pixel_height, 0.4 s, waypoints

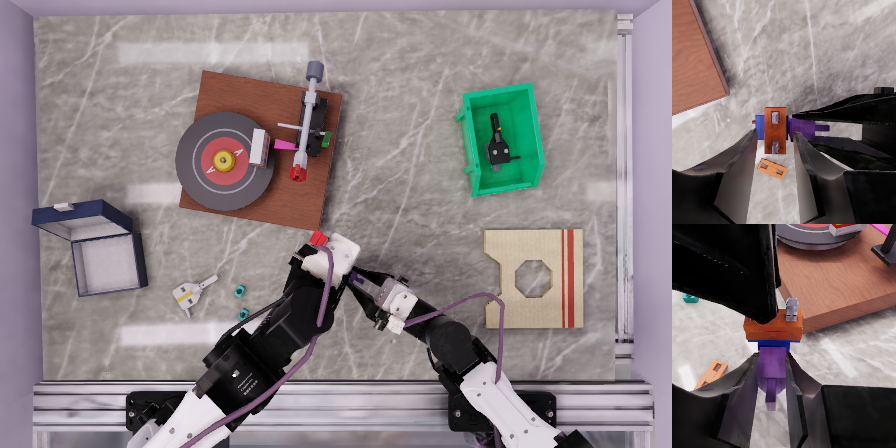R 18 757 -89, -85 11 51, 51 1 86, 20. L -13 710 -73, 44 71 56, 85 -14 -50, 30. Camera 856, -1 100 0, 100 1 0

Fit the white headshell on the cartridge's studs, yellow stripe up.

R350275099500500500480 L295273167491514514499
